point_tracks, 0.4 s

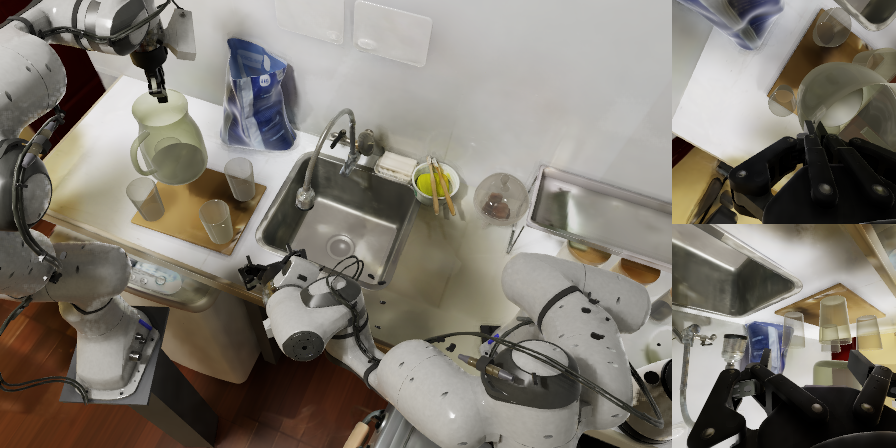R -154 67 1206, -29 -43 86, -94 28 -18, 89. L -400 -294 1217, -5 50 86, 20 85 -48, 6. Camera 1222, 0 -53 -85
0: (279.2, 280.4, 1.104)
1: (291.4, 246.3, 1.216)
2: (245.4, 260.2, 1.196)
10: (149.4, 56.1, 1.113)
11: (162.8, 100.7, 1.210)
12: (162.3, 92.2, 1.223)

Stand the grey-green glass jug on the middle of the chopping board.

0: (279.2, 280.4, 1.104)
1: (291.5, 246.3, 1.216)
2: (245.5, 260.3, 1.197)
10: (152.6, 62.8, 1.113)
11: (167.5, 105.6, 1.213)
12: (166.5, 99.3, 1.222)
